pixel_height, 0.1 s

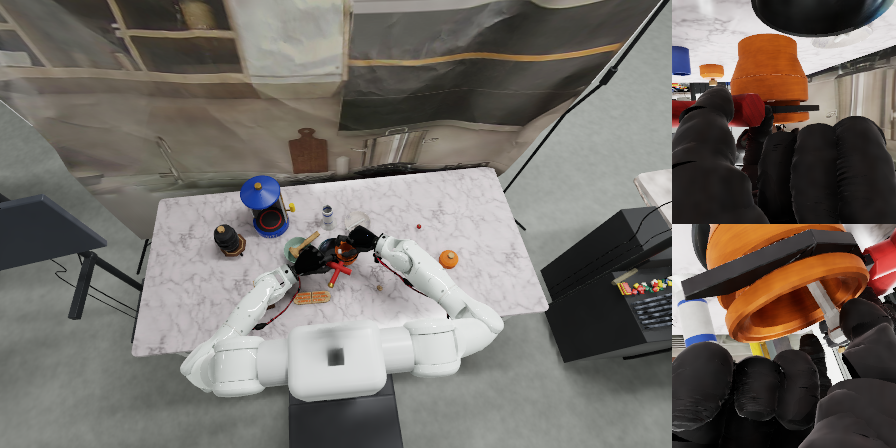R -10 1191 547, -75 55 -37, 46 3 -89, 28, tips 1 -141 200, -8 -166 188, -12 -132 120, 20 -127 119, 24 -145 107. L -48 1224 502, 79 61 -6, 37 -40 84, 21, tips -10 141 207, -4 164 191, -15 134 118, 3 130 109, 11 131 104. Camera 1367, -2 88 48, 100 3 0

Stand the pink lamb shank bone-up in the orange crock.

R342249177501500500505t499501500 L331264143500500500479t500500500i500501500
